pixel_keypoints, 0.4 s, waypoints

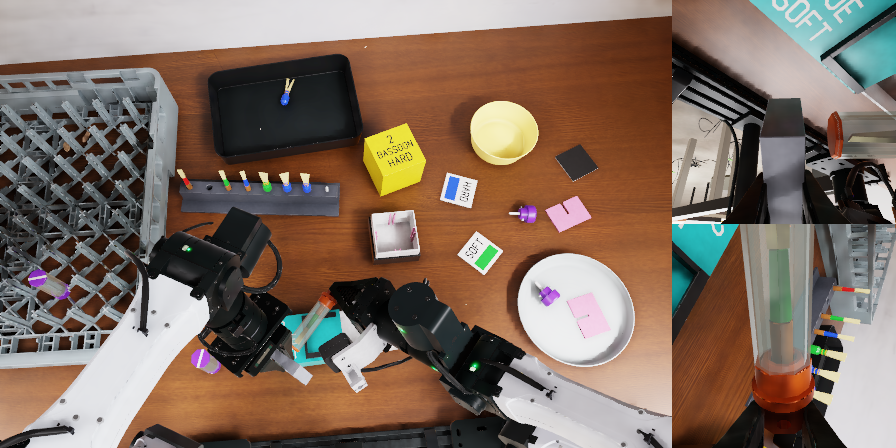R 7 100 806, -69 -29 66, -41 -59 -69, 19. L -73 181 749, 41 59 69, 60 -75 29, 16. Camera 915, -1 -36 -93

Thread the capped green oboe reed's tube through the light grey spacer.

R569652496510610494500591498 L399637500450692497442710503
